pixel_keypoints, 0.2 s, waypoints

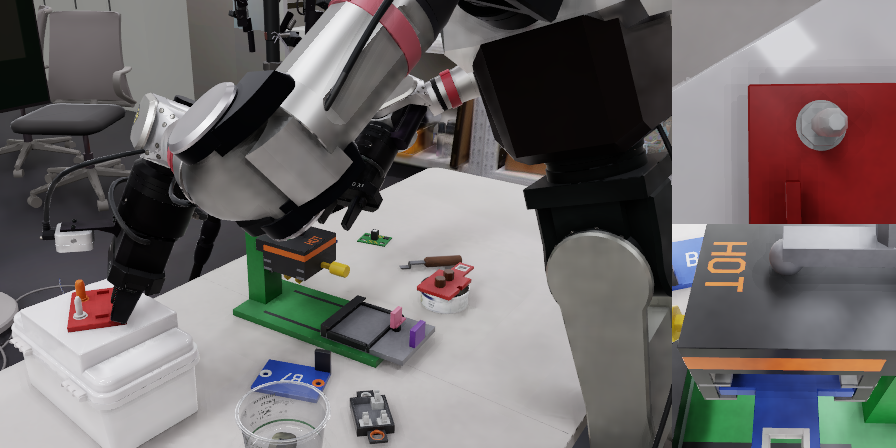R -2 -7 1165, -44 80 -40, -84 -21 50, 40. L -277 104 853, -40 89 24, -30 -37 88, 33. Camera 590, 0 -92 -39

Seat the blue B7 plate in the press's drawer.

R527417500514500499484489501 L322486497291593499292624495
